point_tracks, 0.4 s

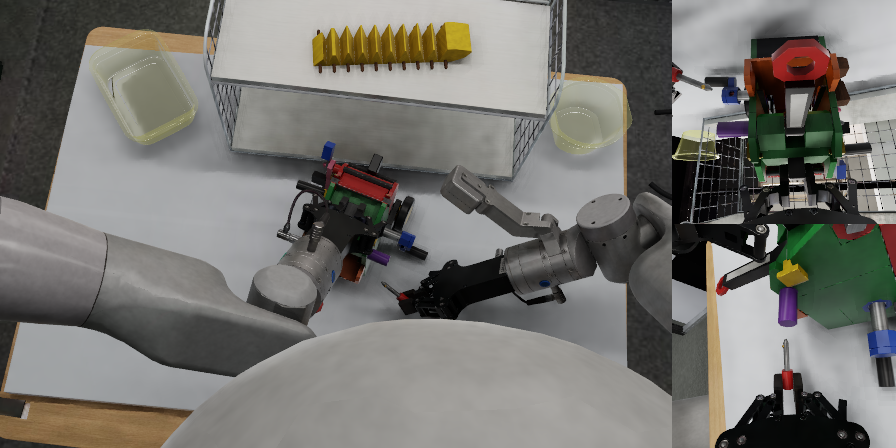R 94 95 992, -83 30 48, 25 -56 79, 9. L 17 -15 943, 28 -39 88, -92 -37 13, 14. Camera 1021, 0 -32 -95
0: (501.6, 274.8, 0.935)
1: (409.7, 308.9, 0.980)
2: (413.8, 293.8, 1.003)
10: (319.8, 253.9, 0.838)
11: (337.1, 205.8, 0.946)
12: (363.6, 216.4, 0.941)

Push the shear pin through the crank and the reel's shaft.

0: (498.6, 291.2, 0.940)
1: (401.8, 304.9, 0.985)
2: (406.9, 298.0, 1.002)
10: (319.6, 253.7, 0.838)
11: (342.5, 207.9, 0.945)
12: (358.2, 214.2, 0.942)
